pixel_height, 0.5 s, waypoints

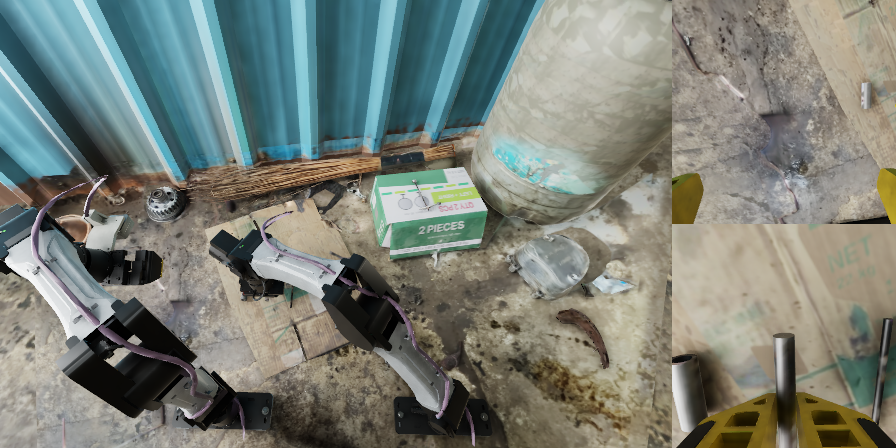R -148 821 362, 0 99 16, 100 0 -2, 10. L -387 643 320, 17 91 37, 98 -17 -3, 94. Camera 855, 2 82 56, 100 -3 0

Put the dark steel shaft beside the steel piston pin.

R268293019499500500490 L133271212500500500501
